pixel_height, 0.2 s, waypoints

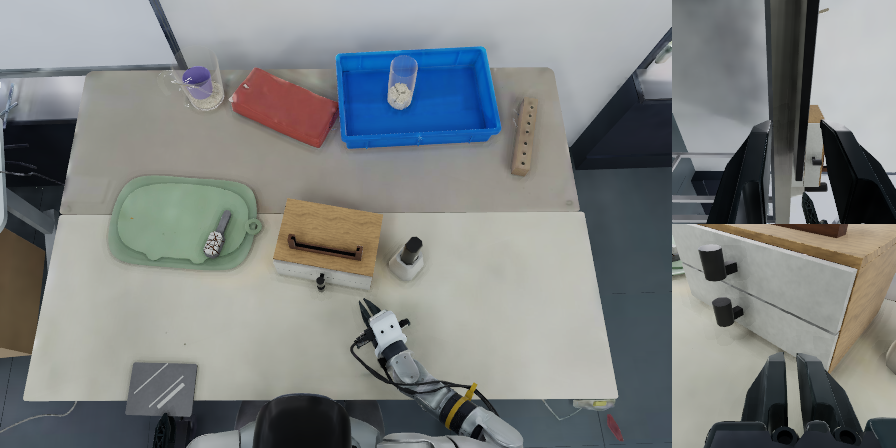R 48 1033 219, -47 26 84, 87 -1 49, 6. L -342 1084 4, 4 1 100, 0 -100 1, 26. Camera 1085, -1 94 35, 100 1 0

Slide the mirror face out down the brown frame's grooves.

R364305051500500500499 L164413003502498500499
